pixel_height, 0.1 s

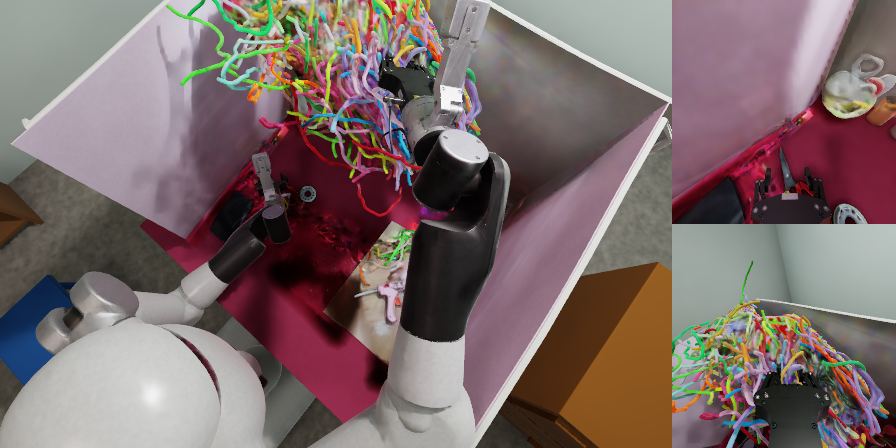R 102 505 401, -11 40 91, 97 25 0, 29. L -203 1074 426, -21 63 75, 96 0 27, 63. Camera 1118, 0 97 26, 100 0 0

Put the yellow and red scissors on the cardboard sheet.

R400063613500500500471 L272181038500500500501
